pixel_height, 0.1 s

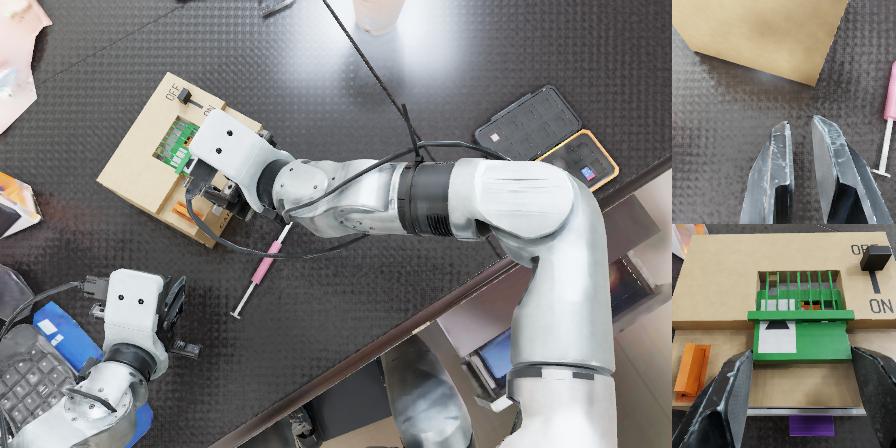R -141 618 197, -72 57 39, 49 1 87, 53. L -191 664 67, 16 65 74, 98 -1 -20, 10. Camera 720, -1 98 20, 100 1 0

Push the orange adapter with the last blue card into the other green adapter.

R211159103501499499460 L174285056500500500499
